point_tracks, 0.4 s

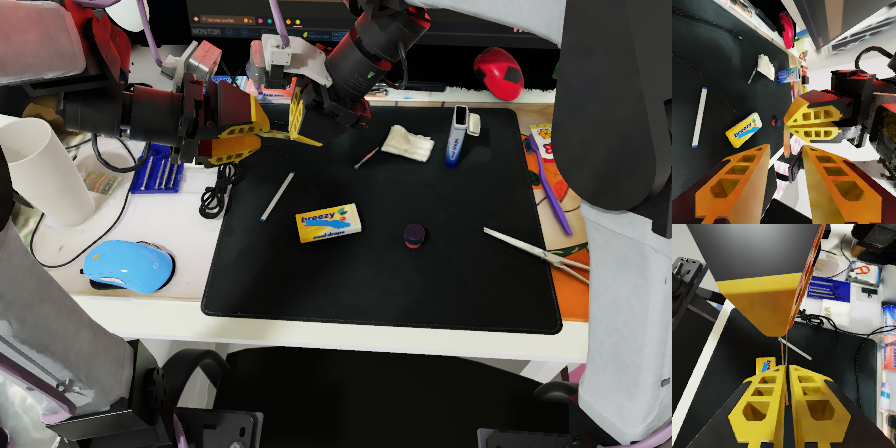R -44 -112 566, -61 52 60, -18 -83 53, 4. L -94 -106 549, 90 8 43, 42 -42 -80, 32. Camera 544, -4 -58 -81
0: (363.6, 57.5, 0.494)
1: (300.7, 138.2, 0.560)
2: (297.8, 123.6, 0.573)
10: (143.8, 114.4, 0.497)
11: (261.4, 119.6, 0.528)
12: (248.6, 145.5, 0.570)

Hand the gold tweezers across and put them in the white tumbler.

0: (363.6, 57.5, 0.494)
1: (300.5, 136.9, 0.561)
2: (298.1, 124.8, 0.572)
10: (144.5, 113.8, 0.499)
11: (261.7, 118.3, 0.531)
12: (248.8, 144.1, 0.572)
